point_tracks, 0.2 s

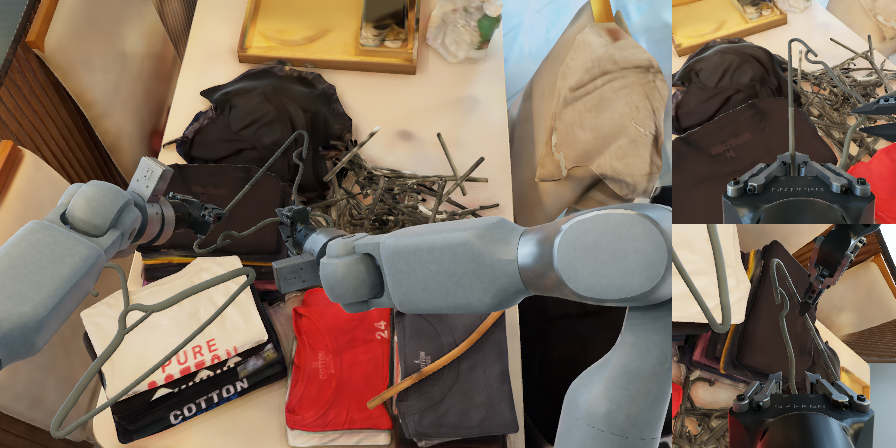R -94 -7 1093, -42 -26 87, -14 -93 -34, 28. L -195 -20 1111, 40 -5 92, 81 49 -32, 7. Camera 1227, 0 -46 -89
0: (307.2, 239.3, 0.988)
1: (283.0, 232.7, 1.101)
2: (278.1, 206.3, 1.084)
10: (180.6, 215.6, 1.001)
11: (229.2, 216.5, 1.106)
12: (217.6, 209.0, 1.115)

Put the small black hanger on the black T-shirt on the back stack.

0: (316.9, 246.5, 0.956)
1: (290.9, 239.4, 1.069)
2: (285.9, 211.5, 1.052)
10: (176.7, 214.7, 1.007)
11: (223.1, 214.3, 1.115)
12: (214.4, 208.8, 1.121)
